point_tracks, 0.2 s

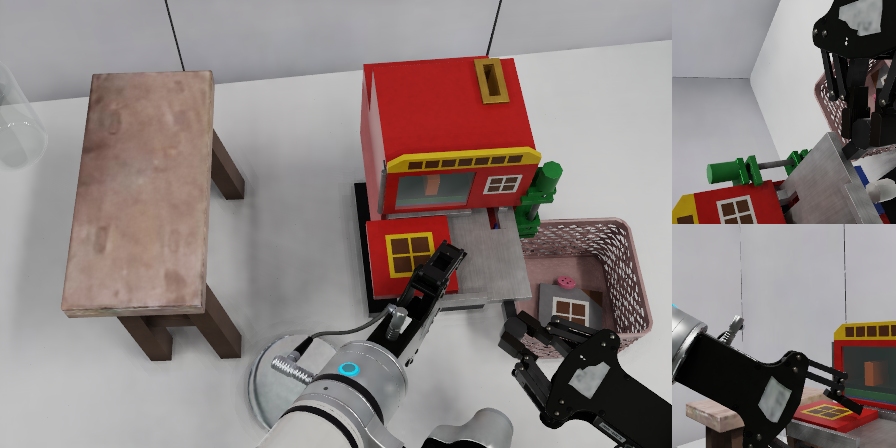R 153 93 649, -76 -56 34, 65 -67 35, 18. L 86 50 659, 46 -41 79, -26 79 56, 48. Camera 834, 0 -47 -88
0: (653.7, 431.0, 0.608)
1: (509.5, 353.7, 0.642)
2: (535.6, 320.2, 0.655)
10: (378.7, 362.6, 0.565)
11: (426.0, 313.1, 0.679)
12: (453.0, 252.7, 0.640)

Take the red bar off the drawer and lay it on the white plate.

0: (653.4, 430.9, 0.608)
1: (515.7, 345.4, 0.645)
2: (529.5, 327.7, 0.652)
10: (353.2, 381.7, 0.575)
11: (410.9, 313.9, 0.682)
12: (433.4, 259.5, 0.637)
